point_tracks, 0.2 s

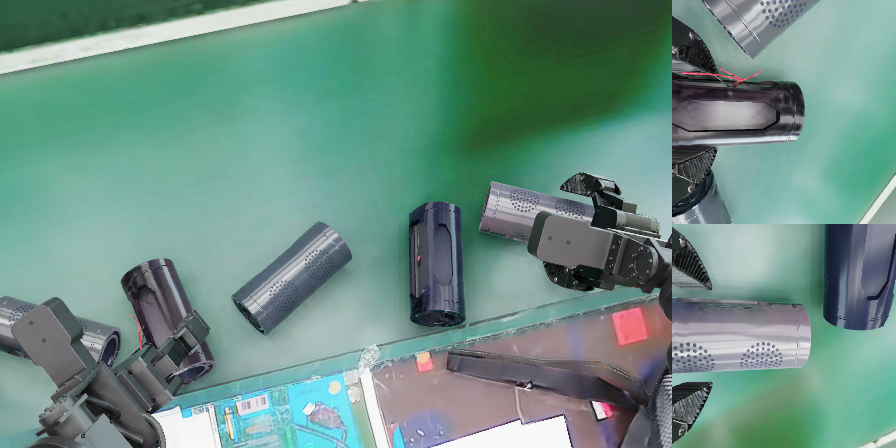R 280 0 1041, -23 -19 95, 23 -96 -14, 82. L -191 133 978, 12 -28 95, 79 -55 -26, 60. Camera 976, 0 -42 -91
0: (612.9, 244.7, 0.926)
1: (550.0, 263.0, 1.048)
2: (571.4, 184.3, 1.034)
10: (136.8, 385.1, 0.863)
11: (198.6, 320.1, 0.967)
12: (147.7, 355.4, 0.988)

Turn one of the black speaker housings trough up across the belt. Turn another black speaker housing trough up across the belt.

0: (610.3, 244.7, 0.927)
1: (551.8, 247.8, 1.046)
2: (564.9, 199.9, 1.038)
10: (136.8, 384.8, 0.864)
11: (192.8, 323.9, 0.970)
12: (153.3, 351.3, 0.986)
